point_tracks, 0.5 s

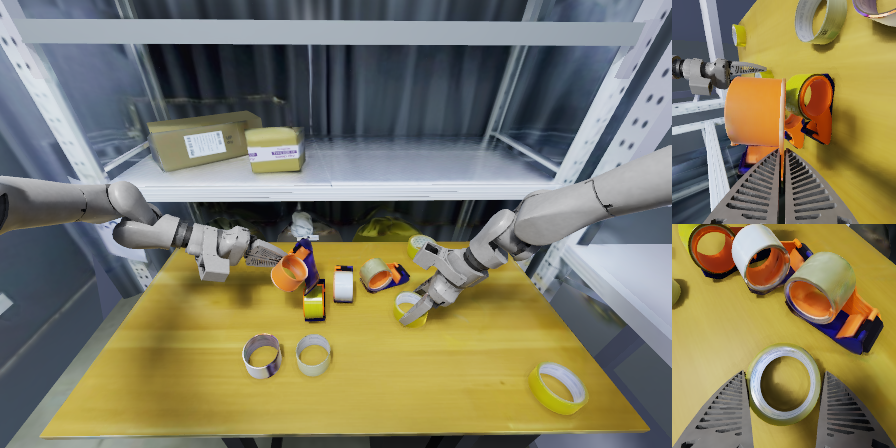R 206 226 745, -37 62 69, 51 -49 71, 99. L -133 98 726, 83 28 49, -53 68 51, 4. Base. Camera 649, 0 -82 -58
0: (438.6, 286.1, 0.662)
1: (403.8, 322.3, 0.703)
2: (417.6, 291.9, 0.787)
10: (241.5, 250.1, 0.667)
11: (284.3, 263.1, 0.732)
12: (288.2, 257.7, 0.720)
base: (0.000, 0.000, 0.000)

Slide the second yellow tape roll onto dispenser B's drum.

0: (438.9, 282.7, 0.655)
1: (406.2, 313.7, 0.710)
2: (415.4, 293.2, 0.766)
10: (241.5, 250.1, 0.667)
11: (284.6, 262.7, 0.731)
12: (287.8, 258.1, 0.721)
